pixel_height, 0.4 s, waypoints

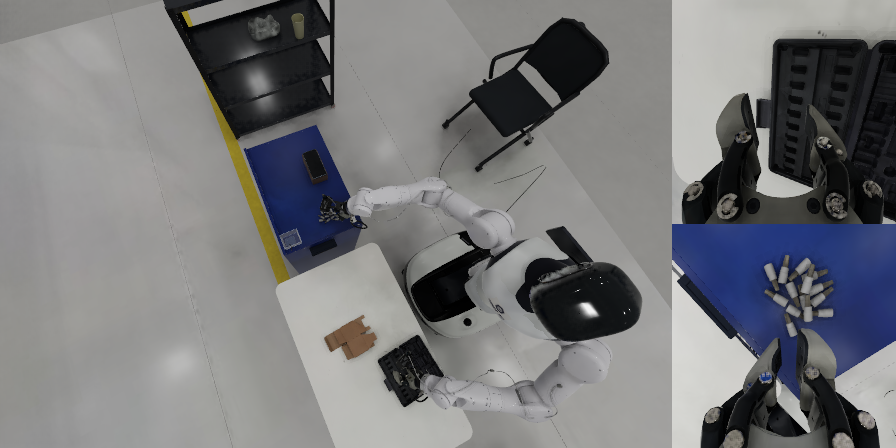R 10 1288 461, -44 89 11, 26 1 96, 14. L 284 1425 -236, -53 83 15, 76 39 52, 45. Camera 1531, 0 95 30, 100 0 0

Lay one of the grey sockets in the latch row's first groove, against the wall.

R336211243499504496499 L397371104496505495500
